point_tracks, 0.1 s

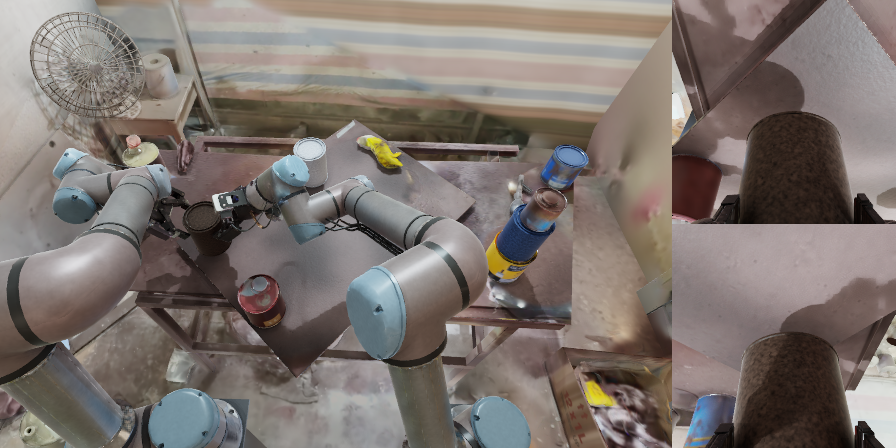R -314 0 1066, -72 38 57, -2 82 -57, 82. L -389 -2 1067, 69 43 59, 2 -82 58, 79. Camera 1061, 3 -57 -82
0: (245.4, 205.4, 0.997)
1: (222.4, 208.7, 1.095)
2: (215.1, 239.9, 1.036)
10: (148.1, 202.7, 0.997)
11: (195.3, 208.6, 1.096)
12: (186.8, 238.9, 1.038)

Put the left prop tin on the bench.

0: (242.2, 205.6, 0.995)
1: (219.1, 209.7, 1.091)
2: (212.2, 239.0, 1.036)
10: (145.1, 202.6, 0.994)
11: (192.6, 209.0, 1.093)
12: (184.2, 238.3, 1.037)
